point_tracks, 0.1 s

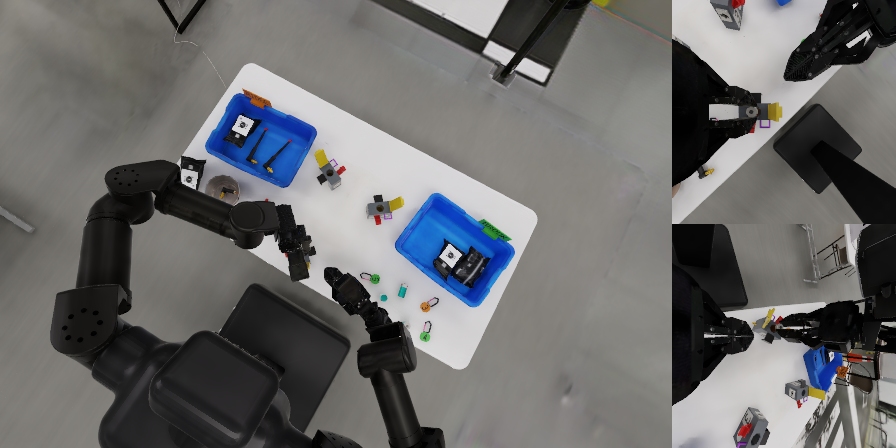R -20 145 1022, -50 -39 77, 74 -66 14, 0. L -110 86 1044, 4 34 94, -96 26 -5, 21. Camera 1152, 0 -17 -98
0: (350.5, 294.6, 0.930)
1: (326.7, 274.7, 1.021)
2: (331.7, 270.1, 1.024)
10: (293.9, 240.4, 0.932)
11: (293.5, 253.9, 1.043)
12: (306.6, 250.2, 1.045)

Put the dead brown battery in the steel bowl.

0: (350.5, 294.6, 0.930)
1: (326.8, 274.7, 1.021)
2: (331.7, 270.1, 1.024)
10: (292.2, 238.3, 0.902)
11: (295.7, 251.3, 1.014)
12: (302.3, 249.5, 1.015)
